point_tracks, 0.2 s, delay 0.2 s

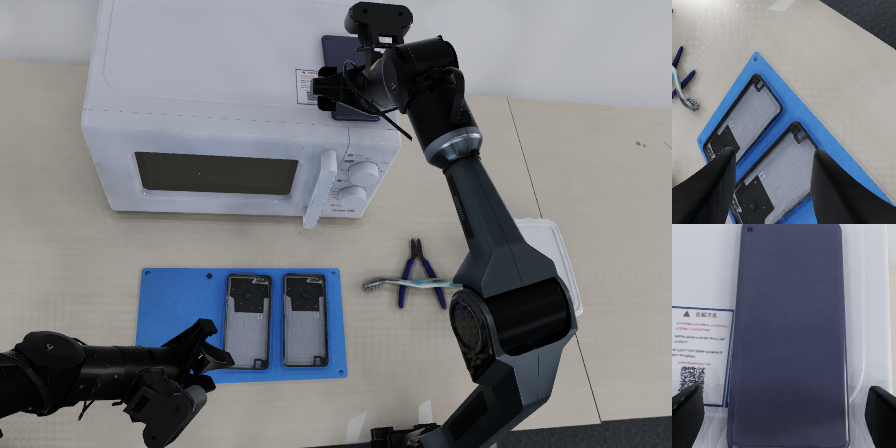R 32 -183 753, -25 -12 96, 97 -1 25, 89. L -160 197 704, 58 22 79, -62 75 25, 41. Camera 867, 21 -42 -88
0: (387.2, 83.8, 0.638)
1: (321.0, 93.3, 0.740)
2: (394.6, 96.8, 0.767)
10: (135.6, 372.4, 0.610)
11: (202.1, 387.8, 0.712)
12: (227.9, 356.8, 0.697)

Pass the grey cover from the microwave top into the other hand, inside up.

0: (384.6, 88.7, 0.651)
1: (320.3, 99.1, 0.754)
2: (393.2, 102.0, 0.780)
10: (135.8, 372.2, 0.610)
11: (201.9, 388.1, 0.712)
12: (228.4, 356.3, 0.697)
